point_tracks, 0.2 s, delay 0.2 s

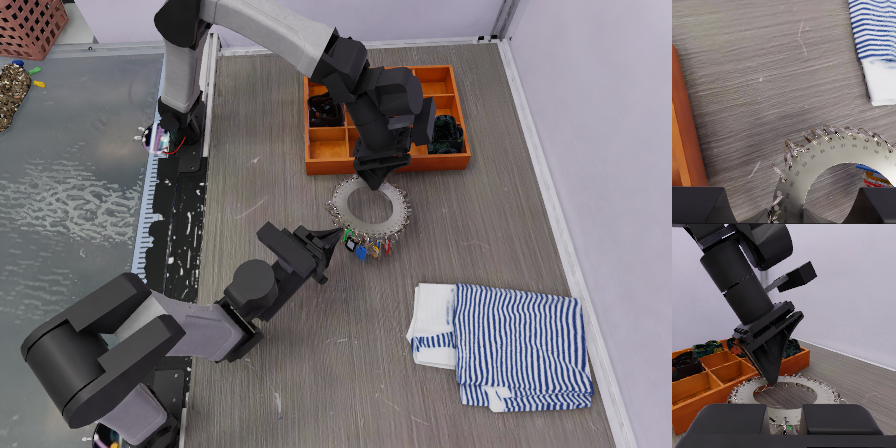R 3 18 796, 66 -68 32, 75 59 -30, 1. L 73 -86 874, 41 64 65, -23 76 -60, 27. Camera 832, 0 -45 -89
0: (290.2, 284.3, 0.758)
1: (333.2, 230.5, 0.800)
2: (342.5, 237.8, 0.793)
10: (350.1, 130.6, 0.795)
11: (372.2, 188.0, 0.860)
12: (376.6, 170.5, 0.888)

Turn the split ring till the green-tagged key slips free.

0: (289.0, 290.2, 0.771)
1: (331.7, 240.5, 0.823)
2: (340.1, 247.2, 0.817)
10: (344.4, 130.0, 0.768)
11: (372.3, 184.4, 0.835)
12: (374.8, 176.8, 0.847)
